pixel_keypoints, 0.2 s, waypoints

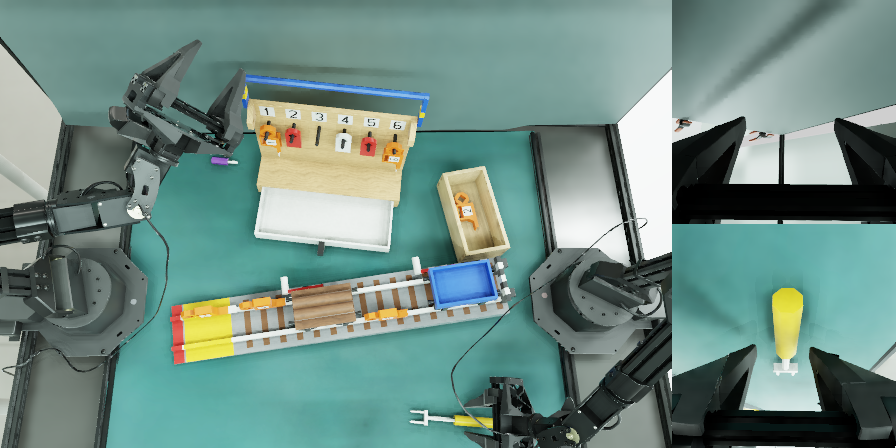R 244 351 952, -54 24 81, -8 94 -33, 39. L -149 -201 668, 52 -85 -11, -60 -27 -75, 66. Camera 1035, 1 -33 -94

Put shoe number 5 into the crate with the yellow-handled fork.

R687800505632770503632817505 L336384500353234497408287502
